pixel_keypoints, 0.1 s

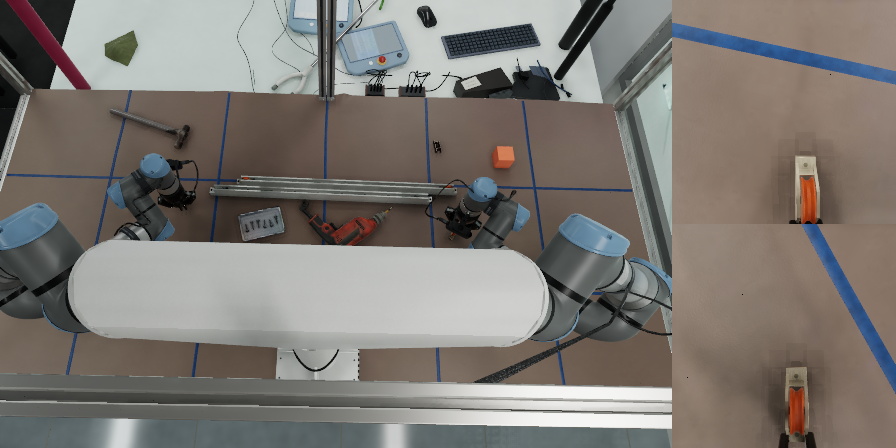R 438 7 1690, -1 36 93, -87 -46 17, 13. L -552 -63 1695, -2 37 93, 98 -17 8, 13. Camera 1598, 2 -36 -93

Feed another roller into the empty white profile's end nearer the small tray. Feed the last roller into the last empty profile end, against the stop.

R630476493623498494617493493 L339445491352467491347466493
